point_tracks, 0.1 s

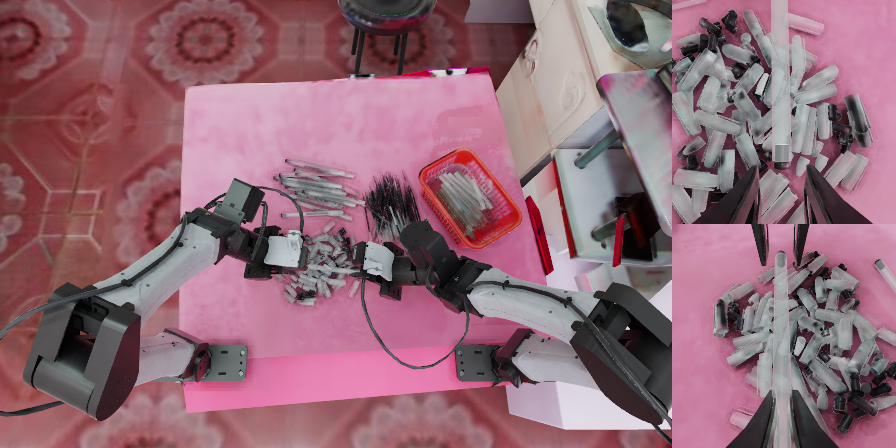R 42 99 810, -81 10 58, 13 -93 33, 8. L -93 83 820, 57 35 74, -13 93 -34, 27. Camera 862, 1 -33 -94
0: (410.8, 270.9, 0.741)
1: (355.8, 279.4, 0.806)
2: (357.4, 265.8, 0.815)
10: (247.6, 246.4, 0.730)
11: (288.6, 275.6, 0.812)
12: (292.4, 253.2, 0.828)

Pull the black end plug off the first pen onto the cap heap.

0: (410.7, 270.7, 0.740)
1: (355.8, 276.8, 0.807)
2: (357.0, 267.2, 0.813)
10: (247.7, 246.5, 0.727)
11: (289.9, 275.8, 0.807)
12: (293.7, 253.2, 0.823)
